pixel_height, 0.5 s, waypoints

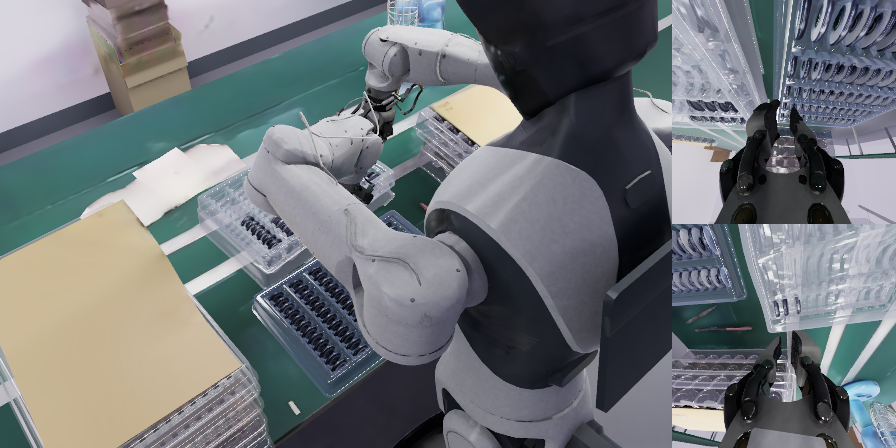R 90 898 1078, -8 100 -6, -58 0 81, 13. L -29 958 824, -25 95 -21, 72 4 -69, 12. Camera 1061, 0 74 67, 100 0 0

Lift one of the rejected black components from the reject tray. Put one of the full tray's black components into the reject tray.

R370160123507484491499 L345257076523515469499
